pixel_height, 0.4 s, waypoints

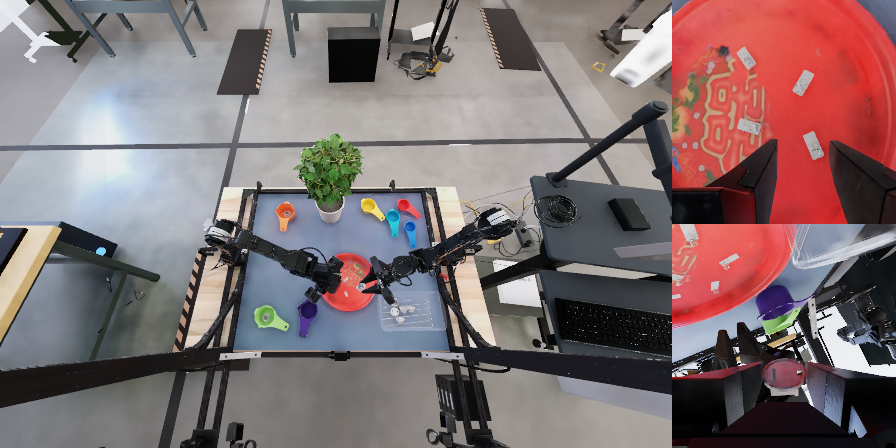R 103 894 160, -87 38 -33, 16 -41 -90, 33. L -10 959 183, 48 87 -12, -59 21 -78, 27. Camera 1035, 0 90 43, 100 0 0

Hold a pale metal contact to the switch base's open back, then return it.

R363287141500500500467 L330285058486456527501
